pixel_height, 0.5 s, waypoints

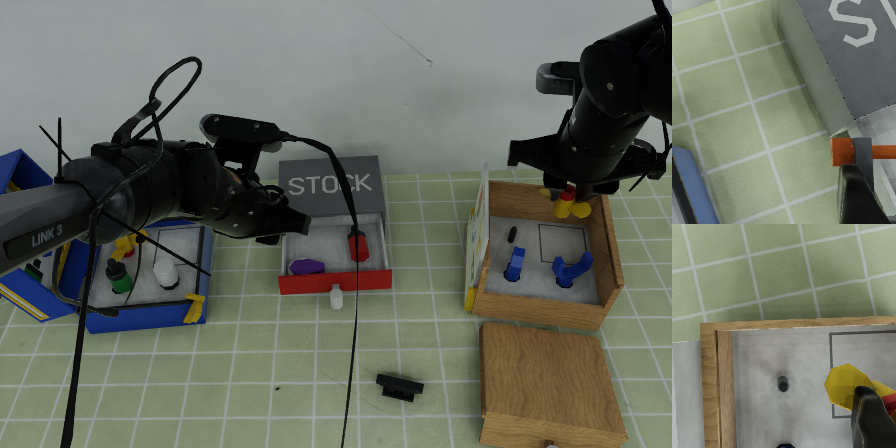R 242 450 450, 11 94 33, 97 -3 -22, 19. L -98 484 443, 21 83 52, 94 -3 -33, 29. Camera 581, -3 74 67, 100 4 0

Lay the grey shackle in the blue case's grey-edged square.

R543159171511412481496 L186216087502450470495
